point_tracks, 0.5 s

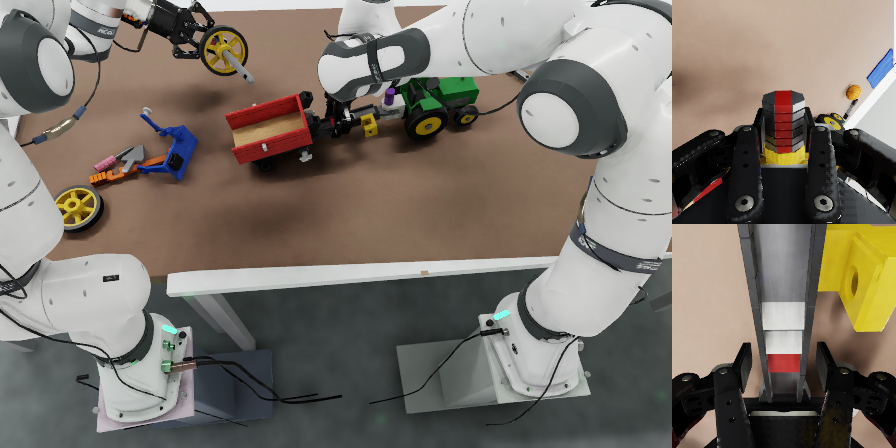R -8 -235 1091, -21 48 85, 25 87 -43, 57. L -281 -426 1097, 77 23 60, 50 -79 -34, 33. Camera 914, 0 -44 -90
0: (343.7, 88.1, 0.989)
1: (328.6, 112.8, 1.108)
2: (336.6, 137.9, 1.074)
10: (169.4, 21.2, 1.026)
11: (223.4, 35.7, 1.088)
12: (214.2, 56.2, 1.106)

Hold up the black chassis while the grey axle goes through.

0: (343.8, 88.1, 0.989)
1: (328.6, 112.7, 1.108)
2: (336.6, 138.0, 1.075)
10: (181.9, 1.0, 1.055)
11: (229.2, 24.3, 1.130)
12: (224.9, 30.7, 1.140)
